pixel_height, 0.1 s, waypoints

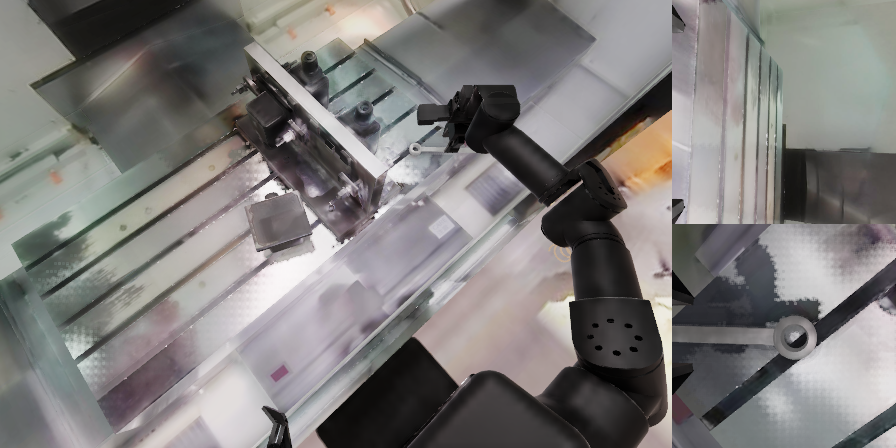R 327 862 593, -1 99 12, -1 -12 99, 43. L -194 793 -117, -71 14 70, 70 0 71, 106. Camera 915, 0 93 36, 100 0 0

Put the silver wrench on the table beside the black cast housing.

R449142051500500500494 L237425122501498501501
